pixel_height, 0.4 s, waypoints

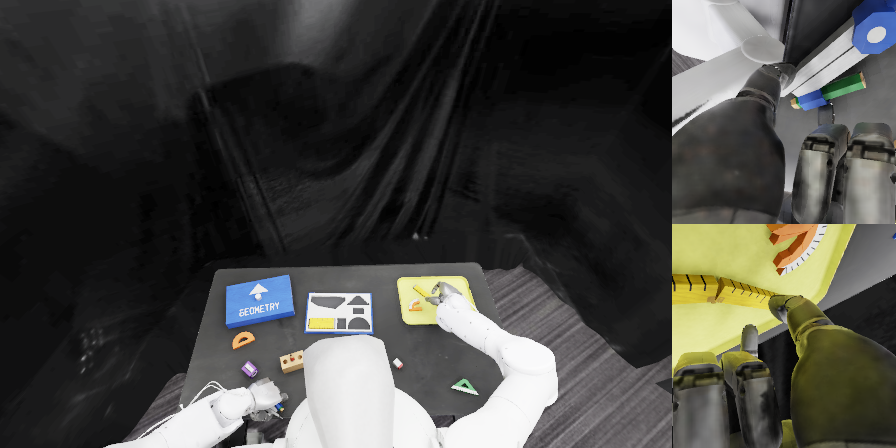R 343 1180 644, -33 89 31, -74 -4 -67, 24, tips -44 -80 198, -42 -110 197, -22 -77 99, -3 -78 93, 16 -85 82. L -242 1209 255, 0 100 0, 57 0 82, 37, tips -51 70 198, -51 116 198, -28 75 100, -8 77 94, 9 86 86. Camera 1231, -2 75 66, 100 3 0

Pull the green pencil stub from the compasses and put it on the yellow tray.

R415299099476486534502t500500500i500500500 L274378137510509508463t500500500r500500500
